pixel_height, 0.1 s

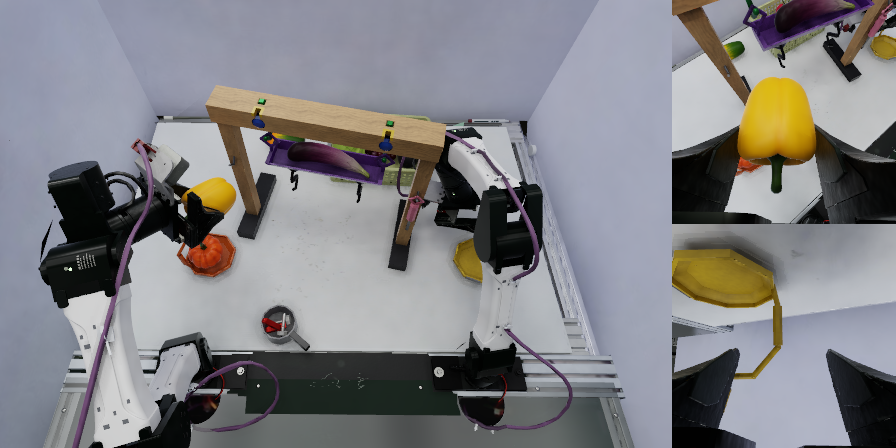R 371 839 517, 46 87 -16, 37 -3 93, 92. L -219 583 384, 60 34 73, 77 1 -64, 68. Camera 944, 1 86 51, 100 -1 0

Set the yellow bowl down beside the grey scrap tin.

R485219109496500498500 L204203360500500500459
